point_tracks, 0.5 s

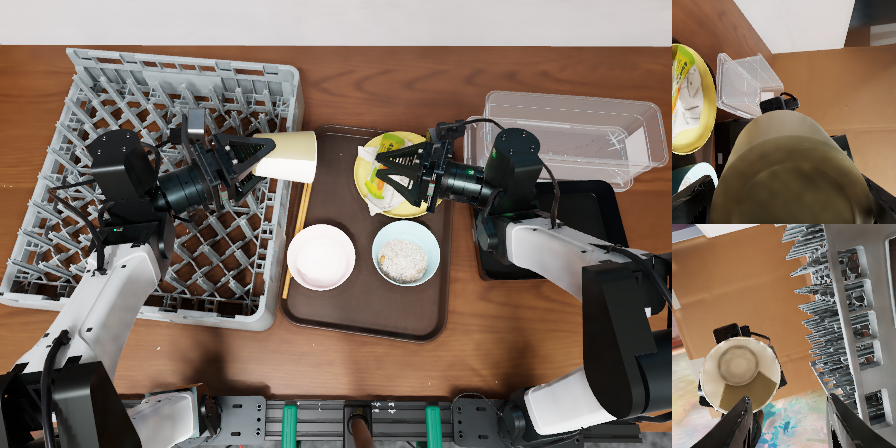R 74 -88 672, -95 -23 21, 5 56 83, 34. L -102 -95 621, 86 -40 30, 18 -31 -93, 63. Camera 792, 0 -34 -94
0: (463.2, 183.4, 0.647)
1: (385.0, 155.1, 0.650)
2: (383.6, 178.4, 0.695)
10: (182.3, 189.1, 0.584)
11: (265.2, 142.9, 0.582)
12: (263.6, 169.8, 0.660)

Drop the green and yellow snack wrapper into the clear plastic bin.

0: (452.5, 159.1, 0.621)
1: (385.2, 141.6, 0.699)
2: (400.9, 164.8, 0.730)
10: (125.0, 229.3, 0.542)
11: (214.0, 183.6, 0.592)
12: (189.0, 186.1, 0.640)
